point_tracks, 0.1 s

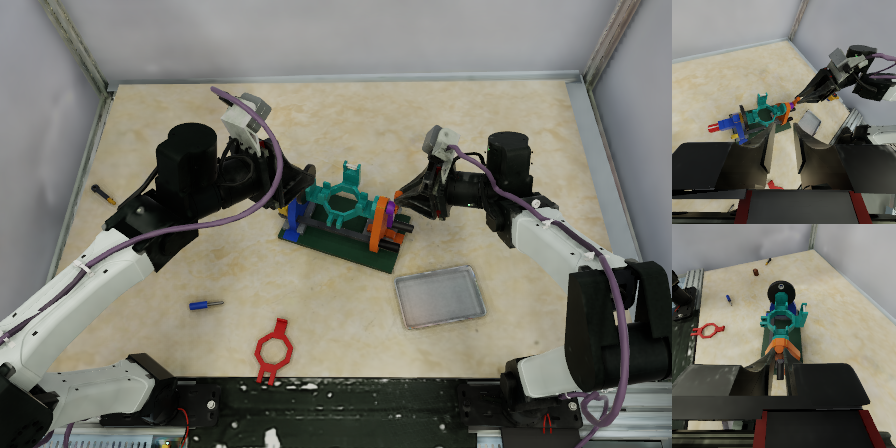R 113 -50 918, -91 -14 39, 33 -81 48, 13. L -54 -77 802, 73 -42 53, 67 36 -64, 29. Camera 953, -4 -49 -87
0: (471.2, 203.6, 0.871)
1: (398.7, 202.8, 0.910)
2: (403.8, 187.8, 0.926)
10: (234.1, 204.9, 0.738)
11: (310.8, 178.2, 0.786)
12: (290.5, 168.5, 0.818)

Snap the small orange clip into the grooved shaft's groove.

0: (469.4, 208.3, 0.879)
1: (399.1, 205.3, 0.924)
2: (402.3, 196.6, 0.934)
10: (234.2, 205.0, 0.738)
11: (310.9, 178.4, 0.786)
12: (290.4, 168.5, 0.818)
